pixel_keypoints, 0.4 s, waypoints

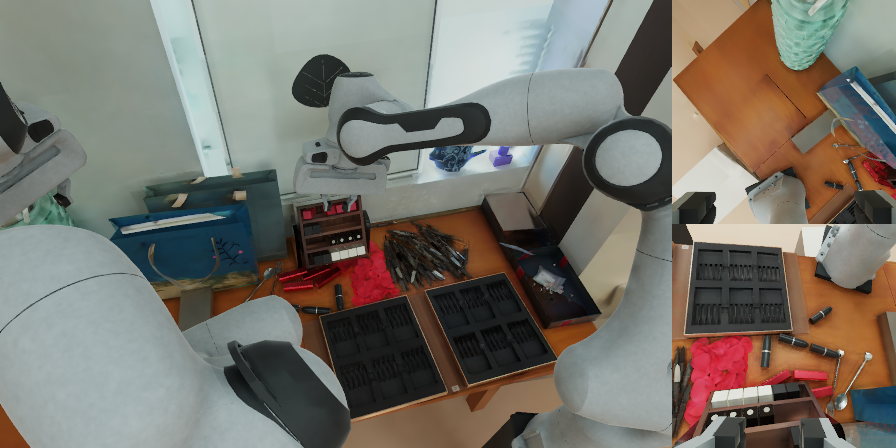R 2 -40 973, -13 86 50, -97 0 -24, 28. L -414 -5 605, 0 65 76, 48 -67 57, 78. Camera 965, 0 -65 -76

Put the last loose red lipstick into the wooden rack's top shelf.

done
